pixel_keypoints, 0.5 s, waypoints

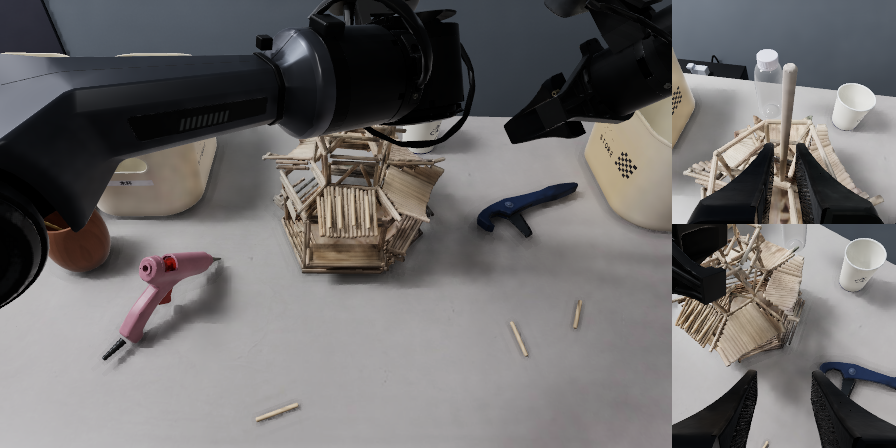R 195 -101 443, -46 22 86, 77 -38 51, 40. L 31 -147 500, -11 -23 97, 99 -7 10, 14. Camera 463, 1 -71 -71

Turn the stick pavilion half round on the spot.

R826248500676360497712335502 L550293504538303503515304504
